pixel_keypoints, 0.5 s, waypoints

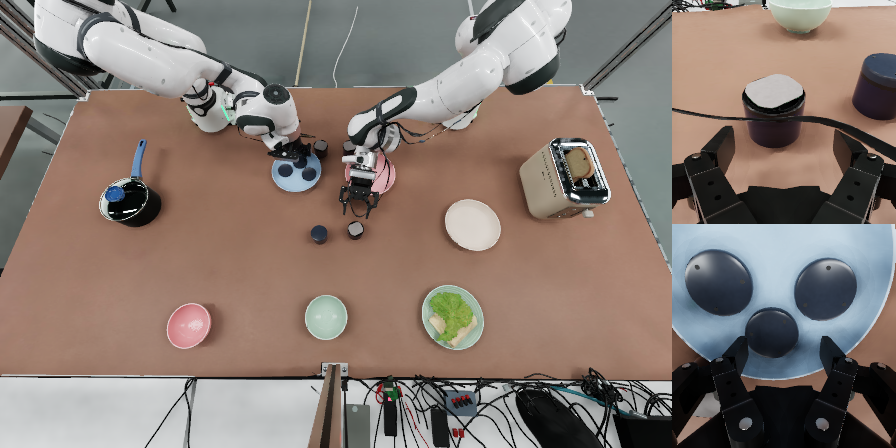R -162 -268 1053, 0 25 97, -99 -12 4, 73. L 71 -29 962, -18 98 7, -98 -18 6, 79. Camera 940, -1 -33 -94

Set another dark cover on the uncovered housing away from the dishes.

R457375499472403497453400499 L528437500510483498533489496
